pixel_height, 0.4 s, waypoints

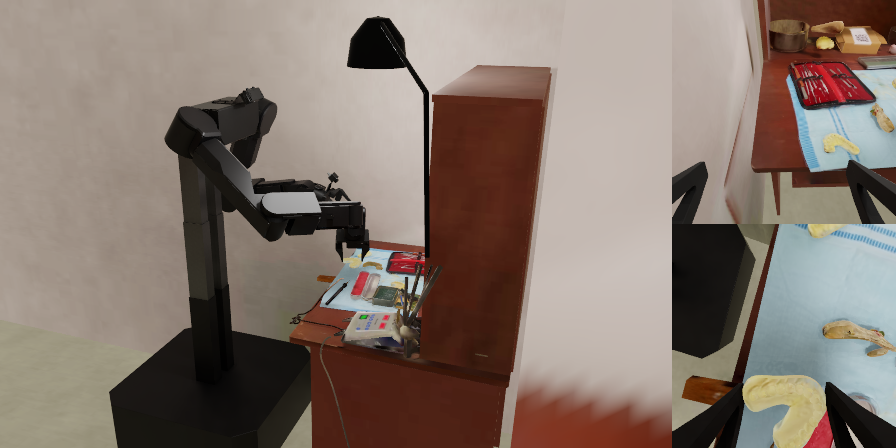R 52 751 1742, 0 97 24, 100 0 -1, 59. L 40 680 2014, 88 35 -30, -33 2 -94, 100. Camera 804, 0 34 94, 100 0 0

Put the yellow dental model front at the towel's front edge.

R351264033500499500459 L347210125500500500499
